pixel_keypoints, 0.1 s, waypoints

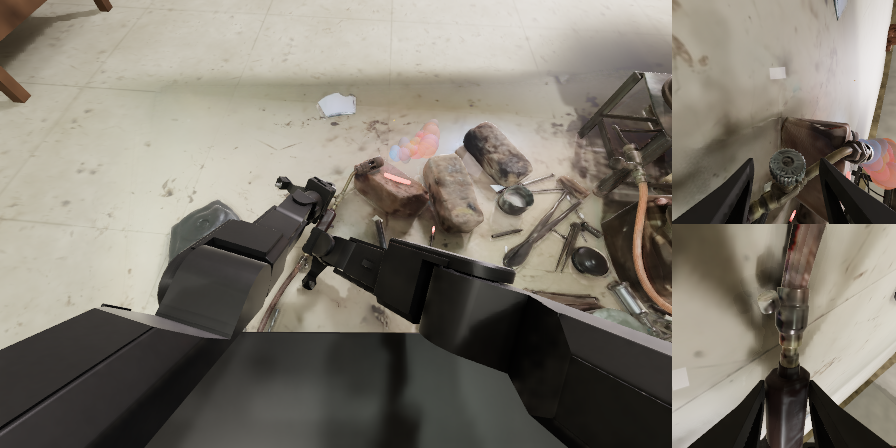R -56 51 798, -38 -7 92, -80 -47 -37, 33. L -23 -83 811, 39 -33 86, 41 -78 -48, 51. Base. Camera 765, -1 -49 -87

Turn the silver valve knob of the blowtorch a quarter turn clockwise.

R496539500482531493476526508 L471473500498436498487472503 B500500500
